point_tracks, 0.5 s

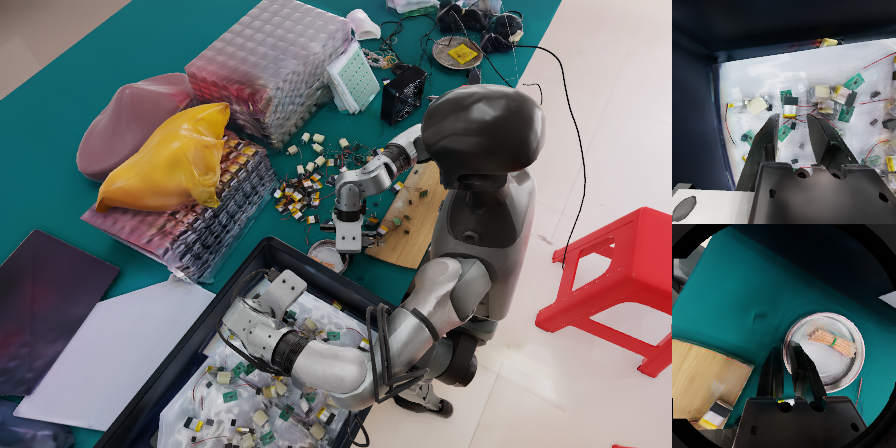R 24 77 943, -1 87 50, -100 -3 3, 6. L -99 183 820, 24 23 94, 77 54 -33, 30. Camera 867, 0 -51 -86
0: (348.5, 210.5, 0.883)
1: (352.9, 259.3, 0.942)
2: (340.9, 258.9, 0.943)
10: (257.9, 318.9, 0.706)
11: (293.5, 328.8, 0.811)
12: (274.1, 312.6, 0.828)

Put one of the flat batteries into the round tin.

0: (346.3, 191.8, 0.870)
1: (360.5, 241.8, 0.931)
2: (331.5, 241.9, 0.931)
10: (244.9, 322.8, 0.630)
11: (287.6, 317.2, 0.741)
12: (262.5, 304.7, 0.752)
